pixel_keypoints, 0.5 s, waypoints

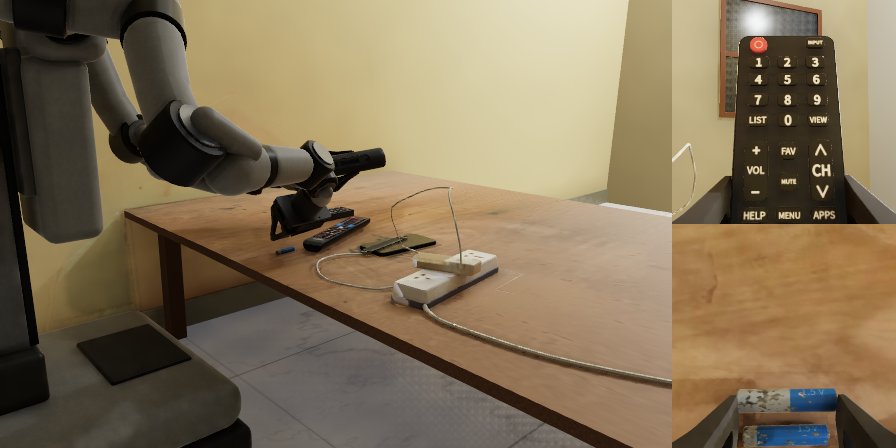R -104 18 1138, -49 55 67, 72 -17 67, 42. L 32 -132 1251, 90 -26 -35, -25 -97 7, 45. Camera 341, 0 -97 -25

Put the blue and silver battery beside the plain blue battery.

R476471503437528504459519501 L467433500514403499516416501
